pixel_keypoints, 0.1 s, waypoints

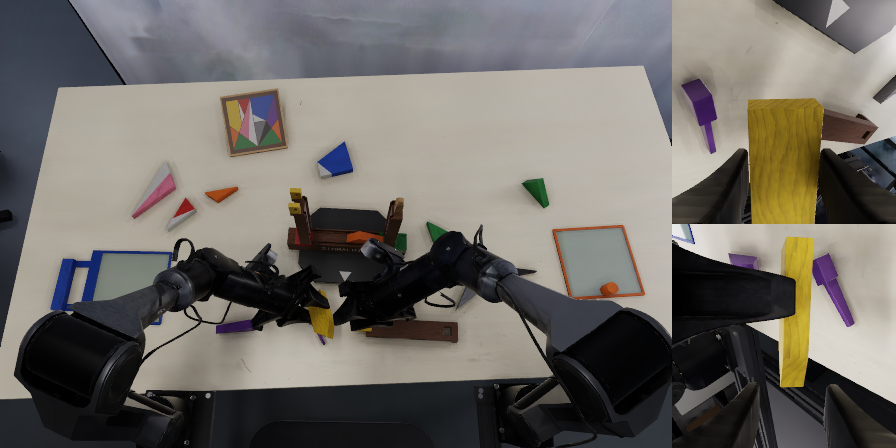R 21 159 782, -70 51 51, 71 36 61, 33. L -38 151 834, 70 35 62, 67 -63 -39, 36. Camera 907, -1 -37 -93

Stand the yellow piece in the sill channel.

R568595498500635497524647501 L426599499483620506476630490
